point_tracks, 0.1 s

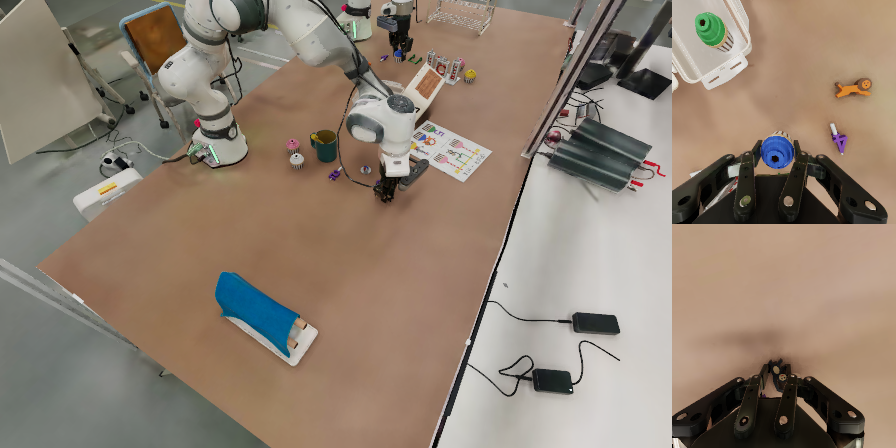R 170 -93 1107, 3 59 81, -68 60 -42, 34. L 290 -767 1530, 8 65 76, -52 -62 58, 53. Camera 858, -3 -59 -81
0: (391.3, 169.8, 1.010)
1: (392.4, 191.4, 1.118)
2: (382.5, 200.6, 1.096)
10: (401.4, 27.7, 1.439)
11: (394.5, 53.8, 1.551)
12: (404.6, 59.0, 1.509)

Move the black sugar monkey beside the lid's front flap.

0: (391.1, 169.5, 1.009)
1: (392.0, 191.2, 1.117)
2: (382.0, 200.4, 1.094)
10: (398.8, 24.5, 1.401)
11: (392.0, 51.6, 1.513)
12: (402.1, 56.8, 1.470)
